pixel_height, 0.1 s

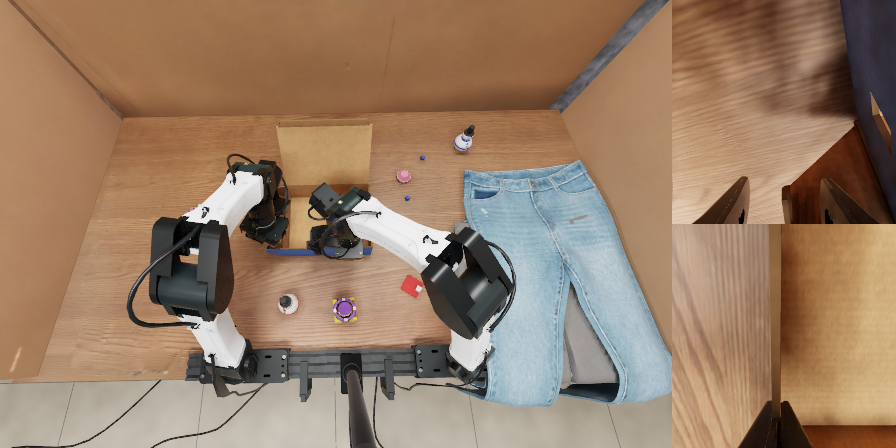R 19 762 232, 0 100 0, -2 0 100, 2. L -187 765 248, -7 97 -24, 95 0 -32, 34. Camera 826, -1 93 36, 100 1 0

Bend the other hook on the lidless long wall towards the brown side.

R348248063499501500498 L269242064500498500501
